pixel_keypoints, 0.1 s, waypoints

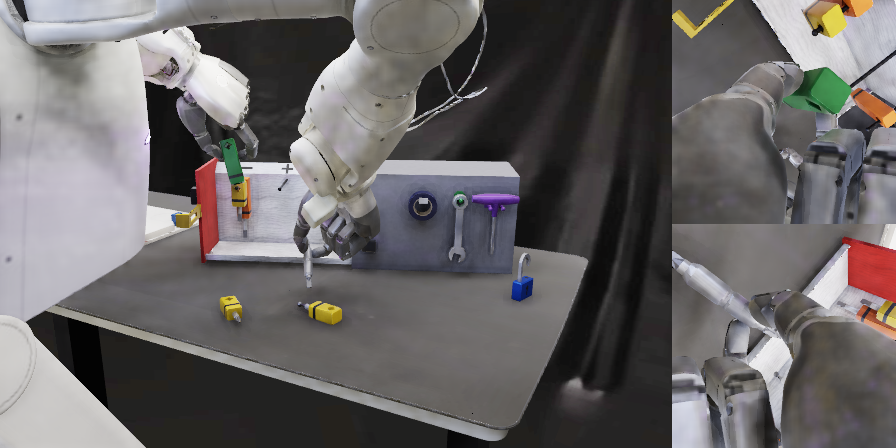R -43 41 980, -60 69 41, -77 -36 -52, 10, tips -39 -91 192, -37 -105 191, -23 -77 97, -3 -80 91, 15 -86 82. L -174 -114 1042, -1 66 75, 100 -5 6, 23, tips -41 83 196, -41 114 196, -20 77 100, 0 78 93, 19 82 85. Camera 397, 0 -96 -29

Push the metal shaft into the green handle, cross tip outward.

R522459498479541497468533503m500500500l500500500 L386309500401396499389397500t500500500
